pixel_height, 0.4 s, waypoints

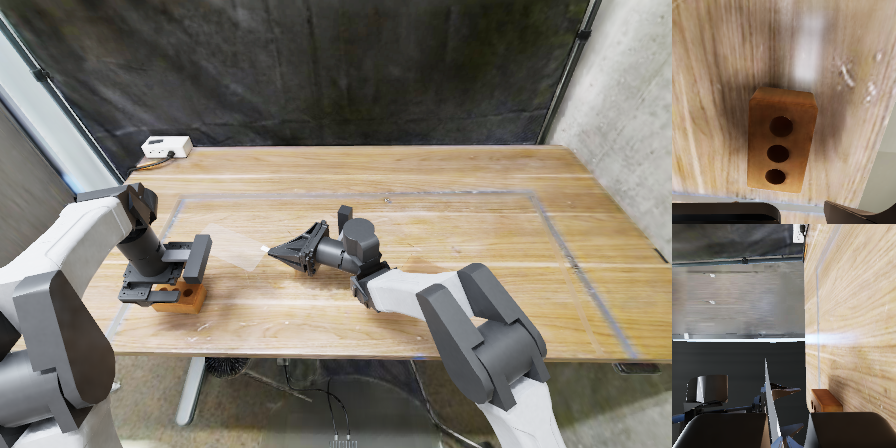R -138 515 404, -92 3 39, 3 100 -1, 2. L -393 553 351, -6 100 8, 2 8 -100, 74. Camera 627, -1 73 69, 100 2 0

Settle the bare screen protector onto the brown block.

R241271081497487497498 L126286107507490501500
